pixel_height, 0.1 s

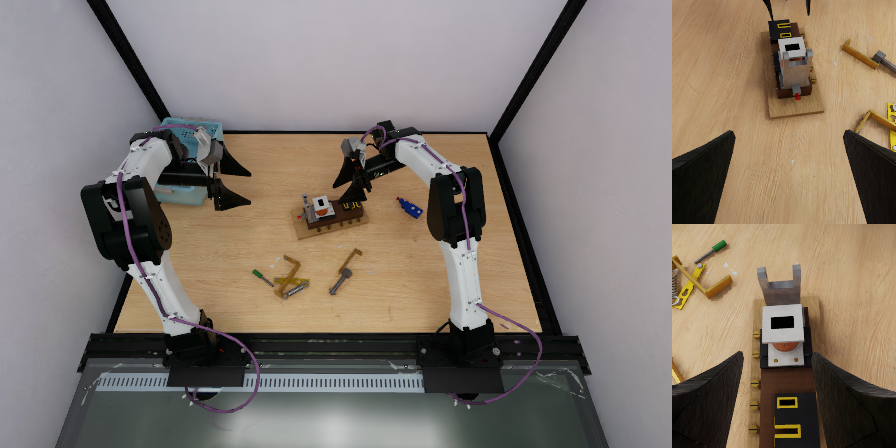R 9 719 521, -92 28 -27, -25 10 96, 56. L -228 656 493, 96 24 13, 14 -2 -99, 89. Camera 849, 0 86 50, 100 0 0

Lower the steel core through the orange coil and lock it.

R344190142485518479501 L246186194500500500500
